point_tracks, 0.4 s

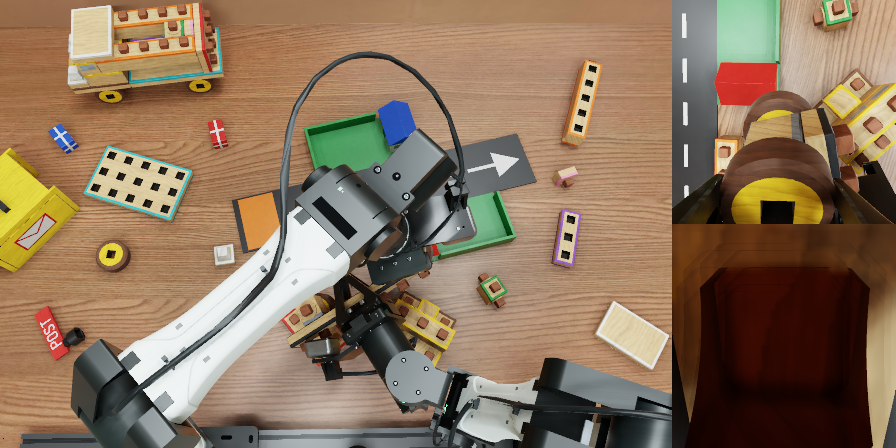R 11 76 782, -51 -77 39, -36 -22 -91, 27. L 86 26 717, 33 17 93, 26 93 -26, 51. Camera 899, 0 -34 -94
0: (391.2, 353.2, 0.736)
1: (349.7, 281.0, 0.803)
2: (337.8, 276.6, 0.760)
10: (379.6, 229.8, 0.606)
11: (411.8, 271.1, 0.708)
12: (395.7, 218.8, 0.726)

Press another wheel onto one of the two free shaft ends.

0: (389.1, 352.4, 0.730)
1: (343.5, 278.0, 0.783)
2: (338.5, 276.4, 0.764)
10: (382.0, 231.6, 0.617)
11: (407.4, 258.6, 0.724)
12: (400.5, 236.5, 0.733)
